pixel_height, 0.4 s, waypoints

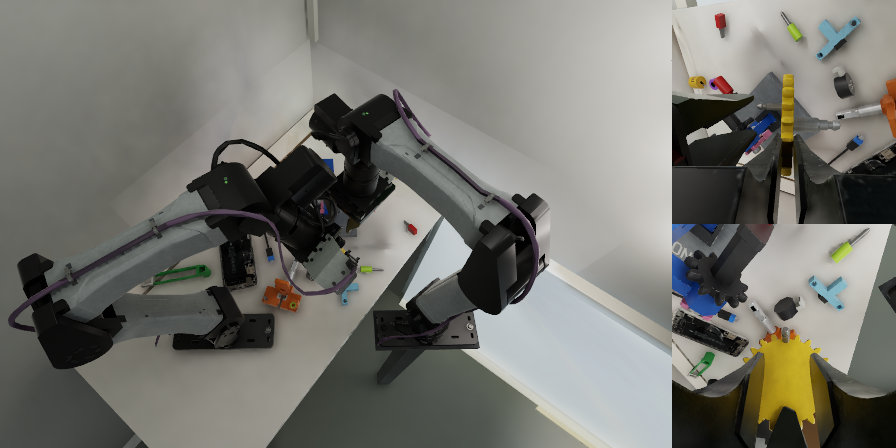R 20 660 359, -1 100 7, 73 6 -69, 37. L -19 637 308, 51 86 5, -64 42 -65, 9. Camera 837, 1 88 47, 100 -1 0

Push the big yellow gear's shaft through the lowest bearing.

R346217179505489516501 L322237199499499500491
